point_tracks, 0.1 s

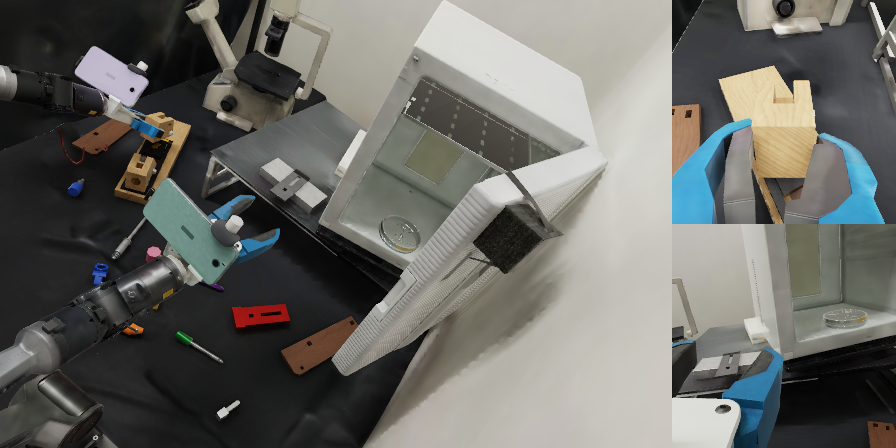R -132 -8 801, 60 -40 69, 67 72 -17, 61. L -465 -247 1152, 23 -5 97, 85 50 -17, 44. Camera 867, 37 -66 -66
0: (206.4, 249.2, 0.718)
1: (246.2, 202.9, 0.808)
2: (275.9, 236.4, 0.795)
10: (119.2, 117.9, 1.035)
11: (161.9, 132.2, 1.146)
12: (142.1, 120.5, 1.157)

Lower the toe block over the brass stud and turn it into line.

0: (206.5, 249.1, 0.718)
1: (246.3, 202.8, 0.808)
2: (276.1, 236.3, 0.795)
10: (119.6, 123.3, 1.046)
11: (159.7, 136.8, 1.158)
12: (144.3, 127.4, 1.168)
